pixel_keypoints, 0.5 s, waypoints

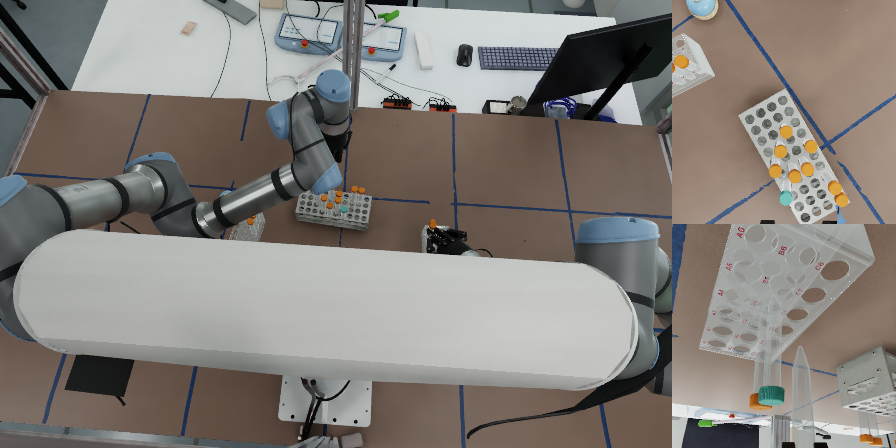R 291 23 1335, -35 -46 81, -91 38 -18, 15. L -9 -171 1247, -1 42 91, 64 -70 33, 36. Camera 1394, 0 -42 -91

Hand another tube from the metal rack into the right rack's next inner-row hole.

R625546495604512494599516496 L497371500504399501489420499
